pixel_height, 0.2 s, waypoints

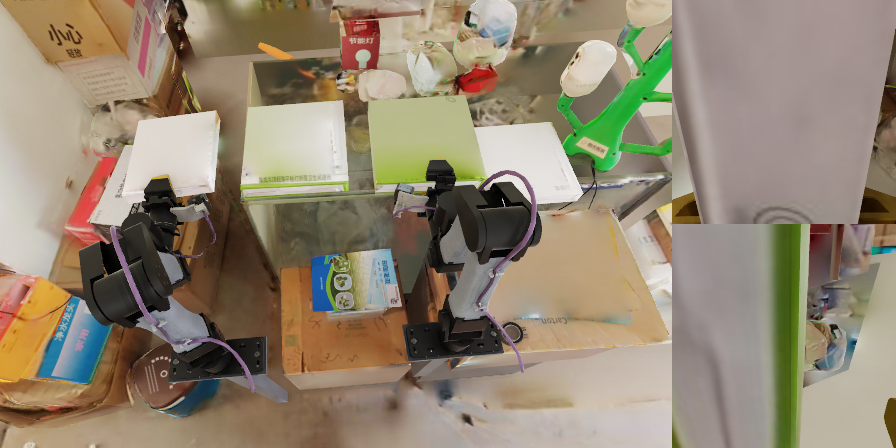R 215 804 562, -3 16 99, 1 -99 16, 93. L -403 740 510, -8 2 100, 2 100 -2, 31. Camera 896, -2 88 47, 100 2 0

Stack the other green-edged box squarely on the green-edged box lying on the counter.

R429189066489499498501 L169184156500500500469
